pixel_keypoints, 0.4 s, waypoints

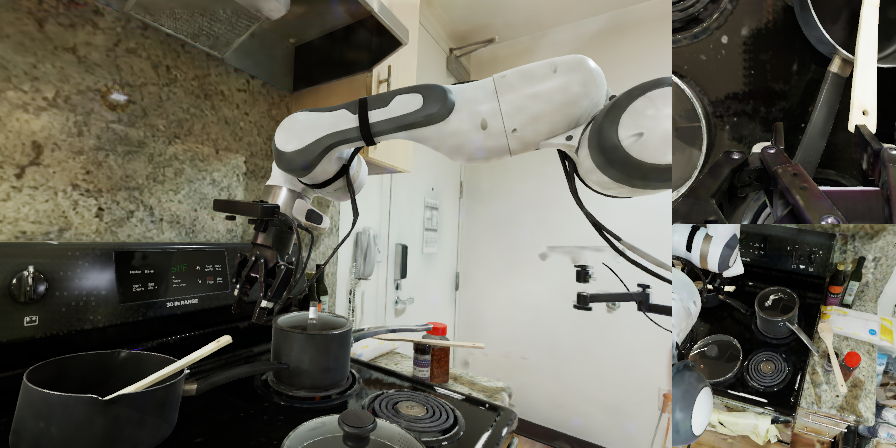R -149 151 580, -28 94 -19, -76 -10 65, 54. Camera 317, 5 -100 2

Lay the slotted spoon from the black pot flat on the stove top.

R404533510385640503372620529
